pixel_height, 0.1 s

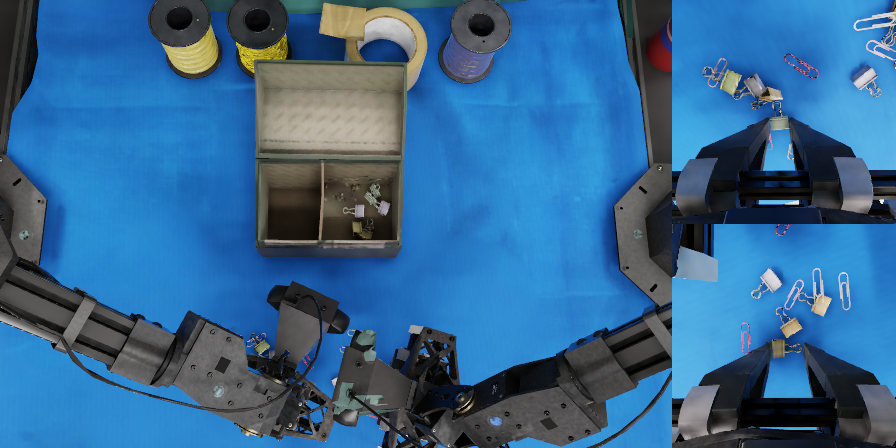R 83 767 -29, -30 95 10, 28 -1 96, 26. L -59 767 -34, -2 100 1, 91 2 -41, 16. Camera 781, 2 97 23, 100 -2 0

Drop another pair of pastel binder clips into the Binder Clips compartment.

R391385021500500500481 L275390021500501499485
